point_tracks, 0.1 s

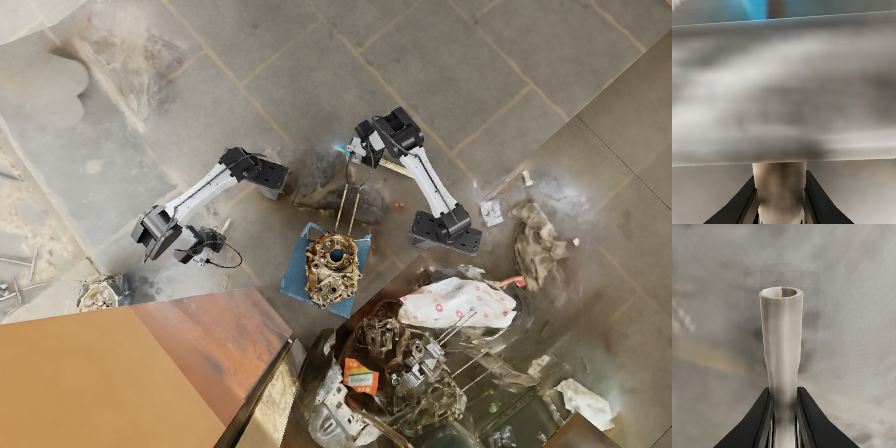R -462 61 1511, 5 5 100, -90 -44 7, 15. L 145 -267 1556, 3 3 100, 38 -93 1, 22. Camera 1542, 0 -12 -99
0: (206.2, 239.2, 1.391)
1: (222.0, 241.6, 1.510)
2: (214.1, 237.7, 1.512)
10: (374.2, 151.3, 1.436)
11: (374.0, 152.9, 1.557)
12: (370.1, 162.5, 1.556)

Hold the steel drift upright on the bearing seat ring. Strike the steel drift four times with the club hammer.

0: (208.8, 237.5, 1.411)
1: (222.5, 238.6, 1.530)
2: (218.1, 236.3, 1.532)
10: (376.7, 156.3, 1.443)
11: (374.5, 162.8, 1.563)
12: (372.6, 167.3, 1.561)
